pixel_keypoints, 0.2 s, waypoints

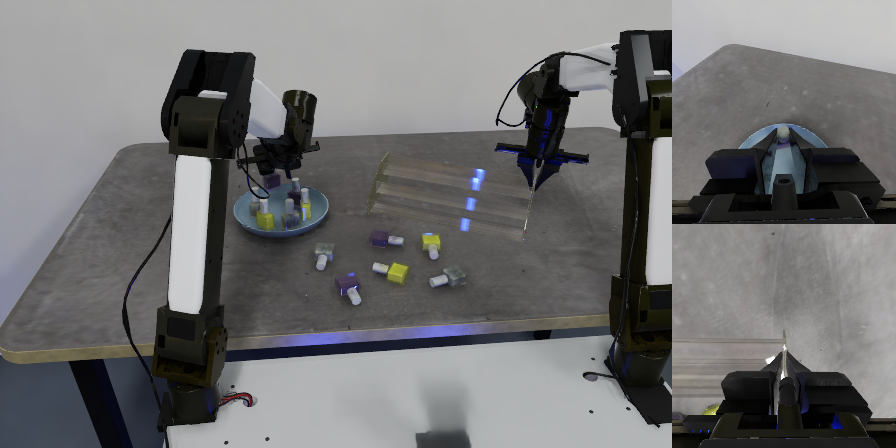R 394 -76 1054, 8 73 67, 93 20 -32, 4. L -134 -120 1096, -32 15 93, 91 -23 35, 15. Camera 581, -1 -85 -53

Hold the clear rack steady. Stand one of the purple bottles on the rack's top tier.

R708367500692441499701445501 L450382493441405492432408496
